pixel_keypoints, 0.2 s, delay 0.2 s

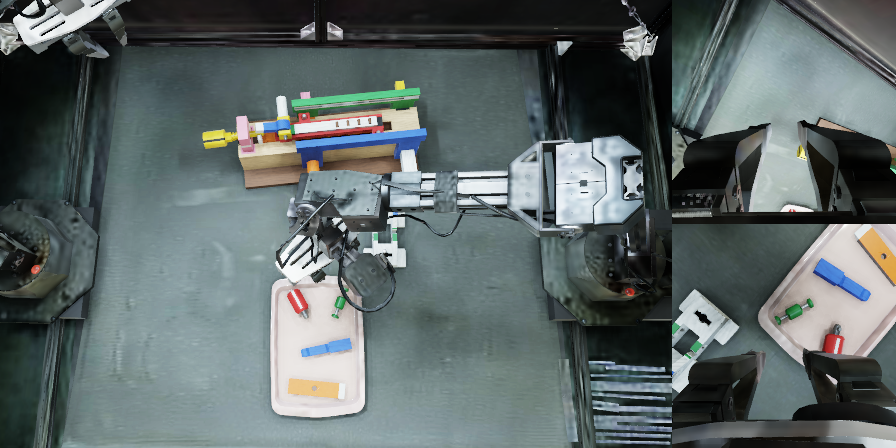R -9 67 921, 12 49 86, -75 62 -25, 32. L -321 -255 839, 6 13 99, 86 -51 1, 22. Camera 993, 1 -25 -97

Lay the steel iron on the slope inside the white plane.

R465573484486591493466632491 L241175517293231514270251513
